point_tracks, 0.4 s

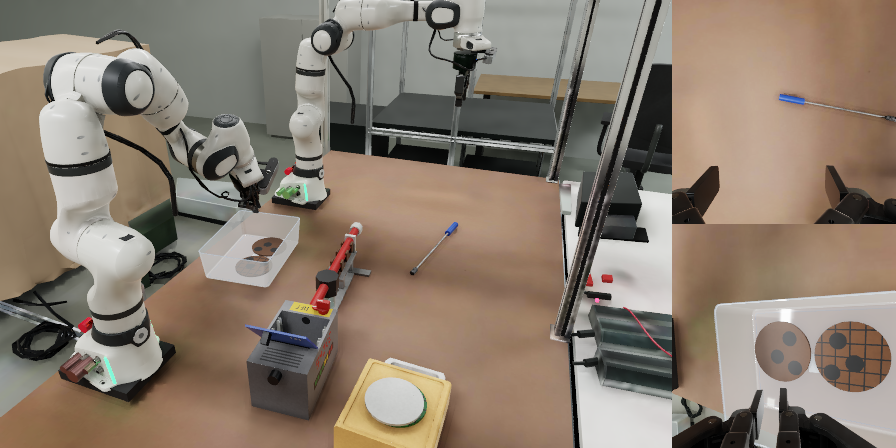R -260 -54 1551, 12 61 78, -26 78 -57, 19. L 427 -415 1645, 2 88 47, -37 44 -82, 90. Camera 890, 0 -88 -47
0: (245.8, 182.1, 1.457)
1: (257.8, 202.6, 1.562)
2: (253.5, 211.9, 1.540)
10: (464.1, 67.1, 1.589)
11: (457.6, 107.1, 1.600)
12: (462.8, 99.7, 1.690)

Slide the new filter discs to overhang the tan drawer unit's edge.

0: (252.6, 182.8, 1.454)
1: (264.6, 203.8, 1.558)
2: (259.8, 213.0, 1.535)
